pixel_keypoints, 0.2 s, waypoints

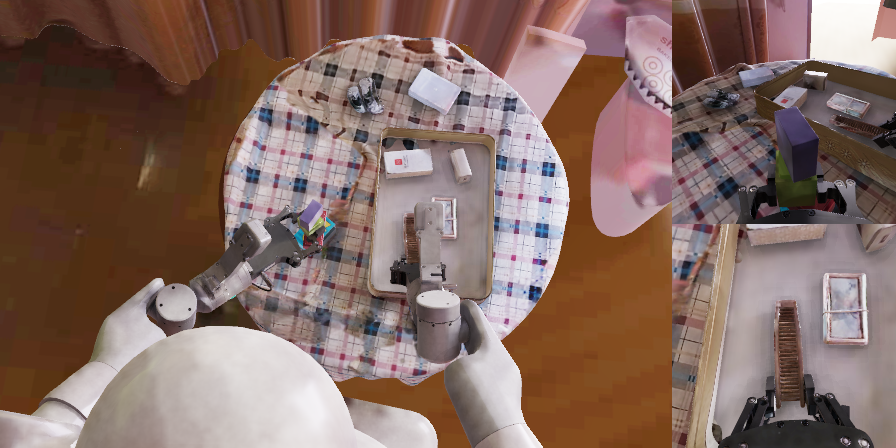R 130 64 1311, -3 -30 95, 100 -5 2, 26. L -44 2 1274, 76 -51 41, 62 75 -23, 32. Camera 1295, 0 -29 -96

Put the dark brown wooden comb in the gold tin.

R587598500566558500589556500 L415561500483518500467487499
